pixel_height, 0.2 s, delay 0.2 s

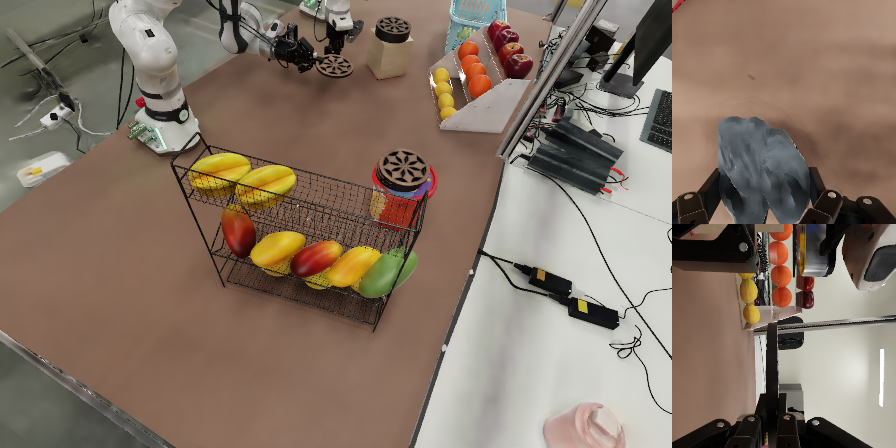R -11 730 1236, 91 0 -41, 0 -100 0, 10. L 43 836 1410, -1 100 1, -41 1 -91, 75. Camera 871, 5 81 58, 100 -6 0

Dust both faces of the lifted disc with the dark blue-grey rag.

R320062141500500500490 L331068011499501499460
